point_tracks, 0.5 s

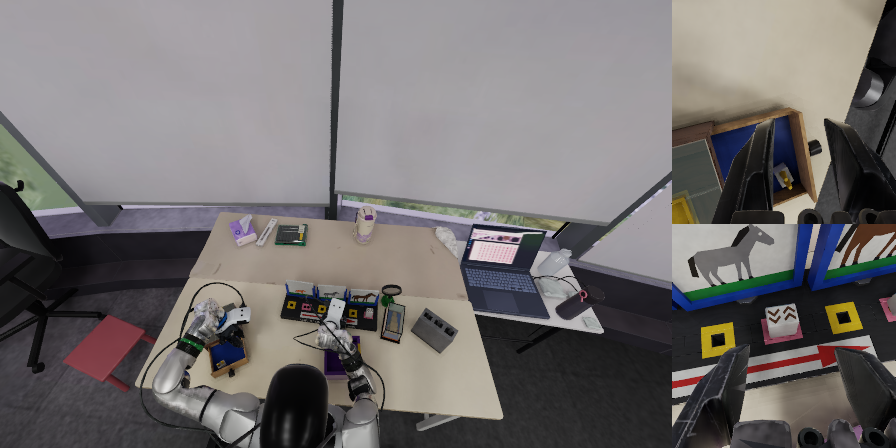R 2 334 970, 18 -5 98, 95 26 -16, 54. L -306 376 854, 40 74 54, 26 47 -84, 31. Camera 1019, 3 -67 -74
0: (329.8, 329.6, 0.853)
1: (327.0, 311.9, 0.976)
2: (346.2, 318.3, 0.964)
10: (217.6, 320.0, 0.789)
11: (240.9, 347.3, 0.832)
12: (241.6, 333.9, 0.875)

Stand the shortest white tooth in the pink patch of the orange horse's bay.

0: (329.3, 329.3, 0.851)
1: (326.3, 311.5, 0.975)
2: (345.8, 318.0, 0.963)
10: (223.0, 331.7, 0.803)
11: (228.2, 358.8, 0.856)
12: (222.8, 348.4, 0.881)
